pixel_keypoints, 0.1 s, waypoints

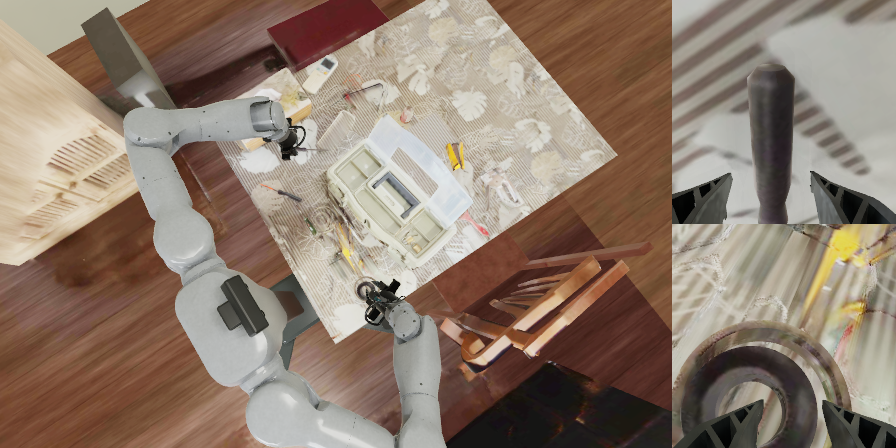R 112 203 1175, -38 -32 87, 58 -81 -4, 28. L -131 -262 1266, 26 18 95, 2 -98 18, 38. Camera 1213, 0 -19 -98

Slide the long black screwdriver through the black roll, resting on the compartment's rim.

R553621501533596501537589501 L449367501463384498462392504
